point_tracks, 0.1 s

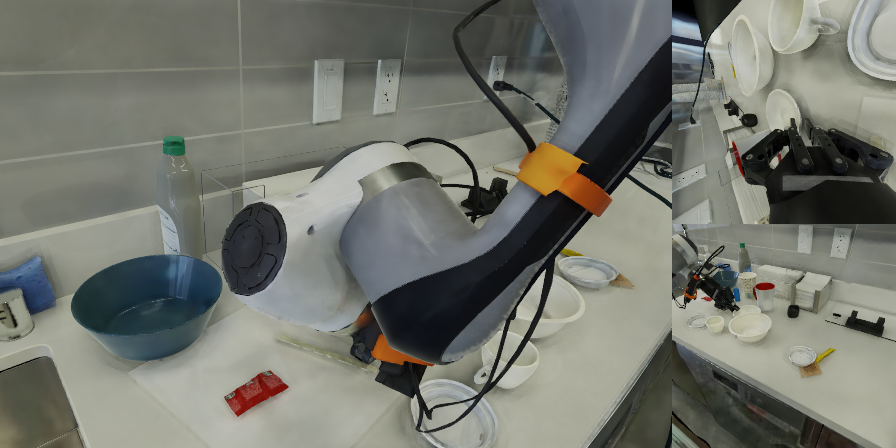R 93 132 597, 45 33 83, -45 89 -11, 22. Camera 396, 6 -90 -44
0: (369.8, 304.2, 0.497)
1: (409.9, 305.8, 0.599)
2: (397.0, 333.3, 0.594)

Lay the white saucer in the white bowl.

0: (368.8, 305.3, 0.499)
1: (408.1, 308.7, 0.601)
2: (397.0, 332.3, 0.597)
